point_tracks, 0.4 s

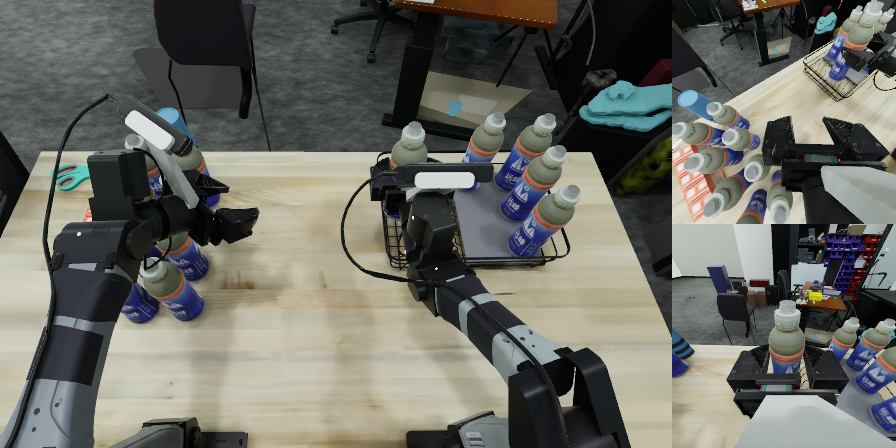R 135 -120 750, -2 -81 59, 100 -3 -1, 64. L -168 -46 675, 53 -26 81, 77 54 -34, 67. Camera 848, 1 -50 -86
0: (415.9, 210.6, 0.680)
1: (385.1, 161.3, 0.751)
2: (429.6, 160.1, 0.750)
10: (177.3, 214.0, 0.579)
11: (255.4, 210.6, 0.661)
12: (220.3, 184.4, 0.690)

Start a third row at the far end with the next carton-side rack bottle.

0: (396.2, 222.8, 0.690)
1: (365.7, 172.0, 0.747)
2: (387.7, 167.8, 0.752)
10: (205.4, 189.1, 0.592)
11: (285.6, 196.1, 0.652)
12: (259.1, 162.0, 0.689)
